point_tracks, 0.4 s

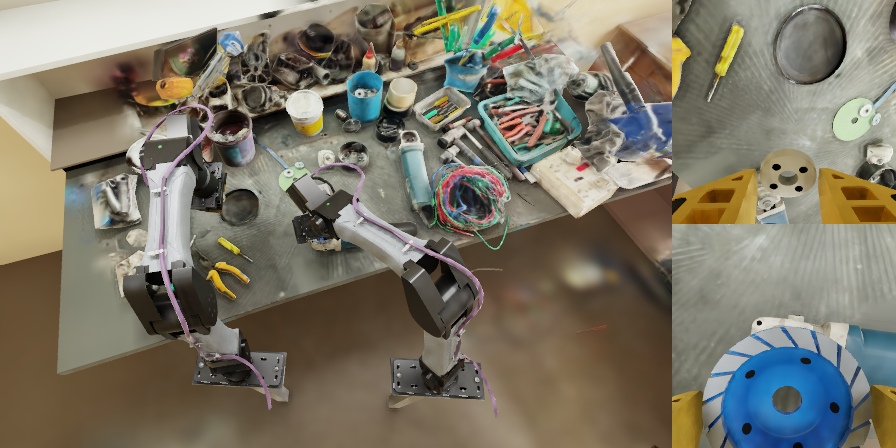R -35 9 945, -10 9 99, 97 -23 11, 80. L -267 -61 865, 4 21 98, 6 -98 21, 27. Camera 964, -1 -48 -88
0: (325.0, 223.0, 0.826)
1: (301.9, 232.1, 0.939)
2: (341.3, 222.9, 0.951)
10: (197.7, 179.7, 0.748)
11: (219.7, 187.1, 0.870)
12: (217.0, 207.0, 0.860)

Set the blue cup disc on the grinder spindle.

0: (320.9, 216.9, 0.845)
1: (305.9, 228.9, 0.959)
2: (332.5, 221.9, 0.967)
10: (197.7, 179.7, 0.748)
11: (219.2, 190.5, 0.868)
12: (217.5, 203.4, 0.862)
